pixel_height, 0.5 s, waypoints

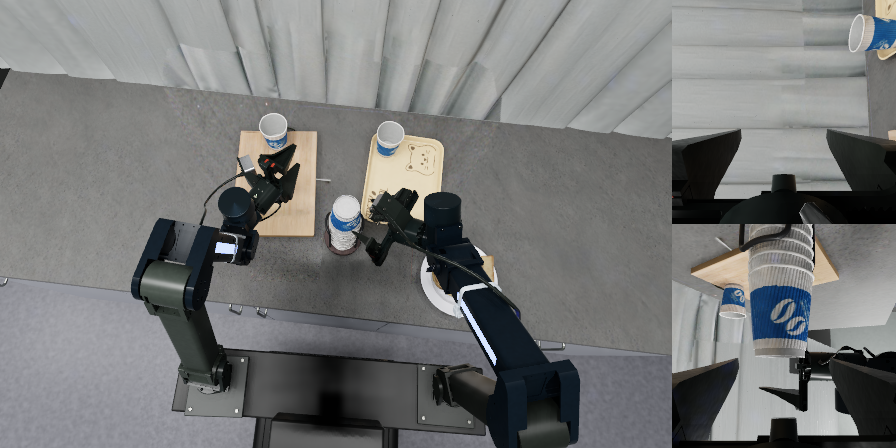R 73 751 274, -74 50 45, -52 1 -85, 81. L -85 748 414, 57 0 82, 1 100 -1, 82. Camera 1002, 1 94 33, 100 -1 0

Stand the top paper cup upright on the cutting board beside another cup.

R347212224499501501490 L294159254500500500502
